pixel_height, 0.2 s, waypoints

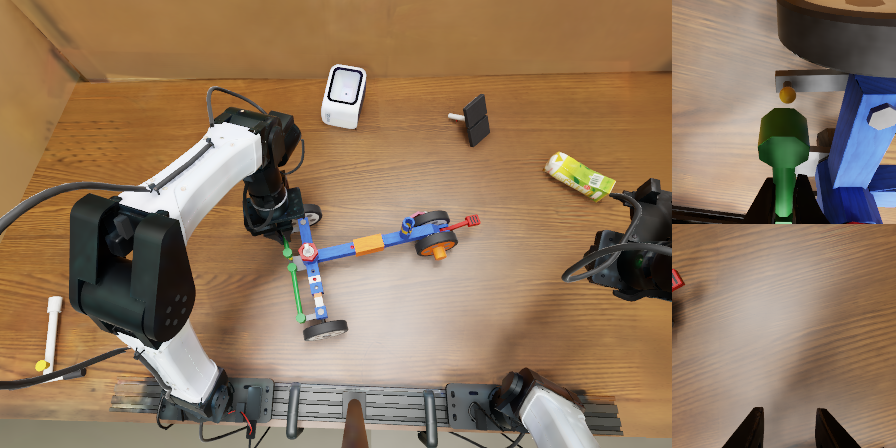R 349 519 150, 9 94 32, 96 1 -27, 26. L -129 645 244, 5 97 -26, 98 1 22, 8. Camera 748, -4 92 38, 100 5 0

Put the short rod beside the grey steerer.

R600262229500500500501 L281236101500498504492
